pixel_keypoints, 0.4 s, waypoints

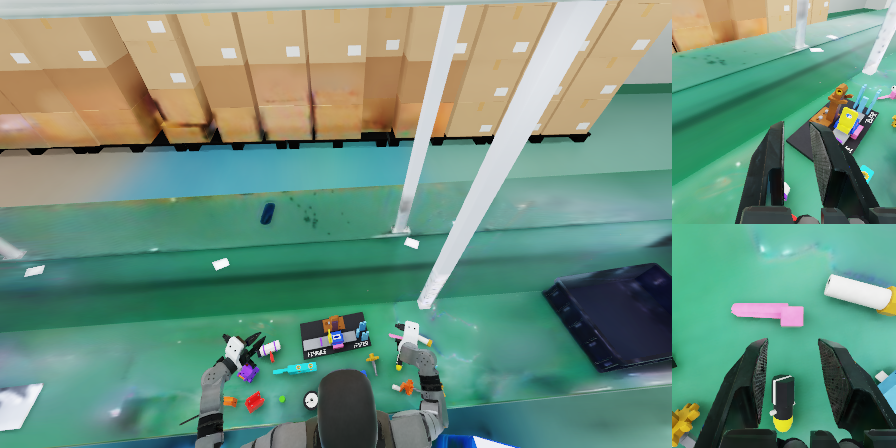R 260 448 1027, 15 21 97, 96 20 -19, 34. L -242 363 879, 58 -43 69, 80 44 -40, 17. Camera 1129, -1 -66 -75

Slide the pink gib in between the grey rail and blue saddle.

R571686530562672525574677528 L394711500429672502423663498
